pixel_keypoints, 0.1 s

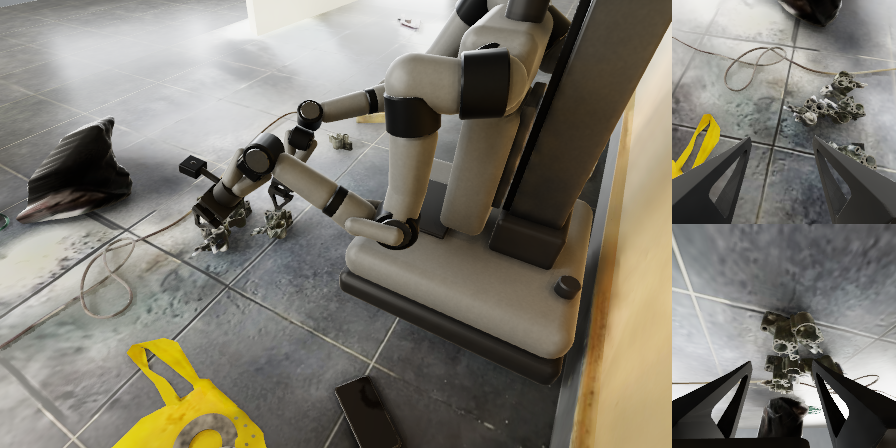R -150 -74 1072, -29 66 69, -24 65 -72, 73. L -291 -25 871, -62 41 67, 34 -63 70, 74. Camera 782, -1 -74 -67

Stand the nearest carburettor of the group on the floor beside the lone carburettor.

R454416493451448496439481490 L396446499384467496362501501
